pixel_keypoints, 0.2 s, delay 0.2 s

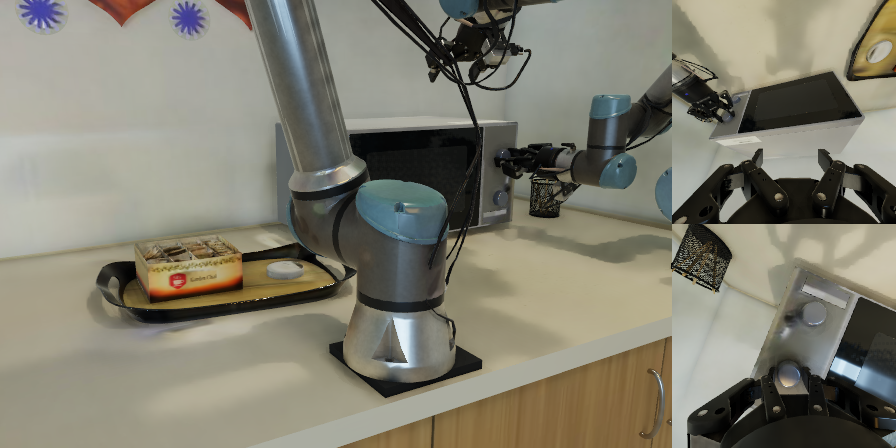R 421 -166 1461, -54 -19 82, -77 50 -39, 47. L 236 -298 1208, -23 46 86, -95 7 -30, 87. Camera 372, 0 -97 -23

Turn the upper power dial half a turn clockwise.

R708408500676393499660409501 L639221500589284499638285501
